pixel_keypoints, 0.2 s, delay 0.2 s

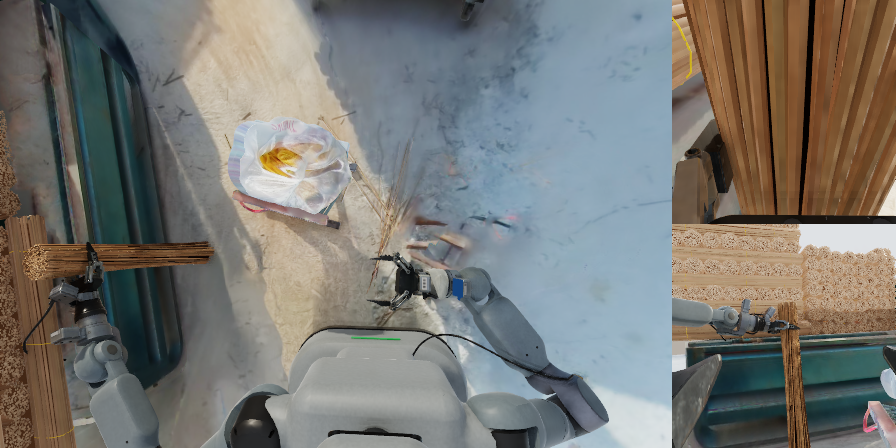R 80 138 899, -97 -9 -23, 8 -100 6, 101. L -684 71 957, -37 -88 28, 87 -44 -22, 72. Camera 1412, -11 -7 -99

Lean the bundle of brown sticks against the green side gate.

R576586500530621500534544500 L249603502249534508235547499
